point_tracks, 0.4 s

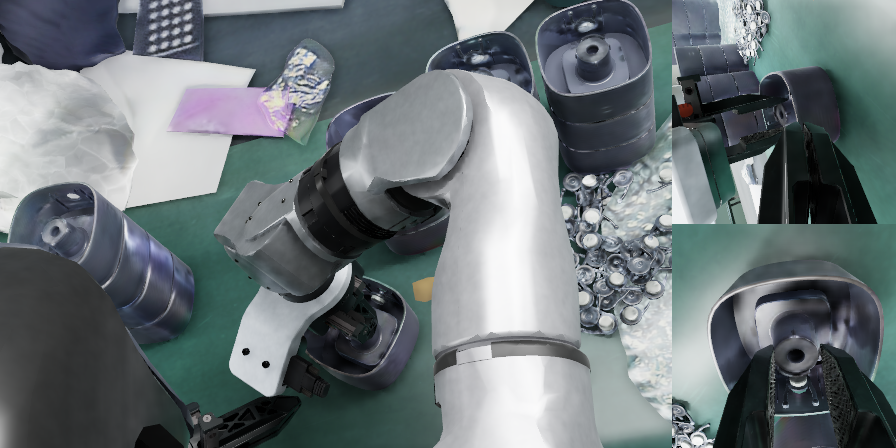R 16 82 734, 35 44 83, -76 -38 52, 23. L -36 146 694, 85 -35 40, -7 66 74, 0. Camera 702, -33 -42 -84
0: (299.6, 264.9, 0.635)
1: (376.3, 335.3, 0.723)
2: (335.3, 312.2, 0.746)
10: (144.9, 484.0, 0.647)
11: (289.0, 418.6, 0.701)
12: (289.9, 405.5, 0.687)

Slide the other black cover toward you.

0: (364.3, 286.3, 0.607)
1: (415.8, 352.8, 0.702)
2: (406.6, 331.1, 0.713)
10: (145.2, 483.8, 0.647)
11: (289.2, 418.5, 0.702)
12: (290.1, 405.4, 0.687)
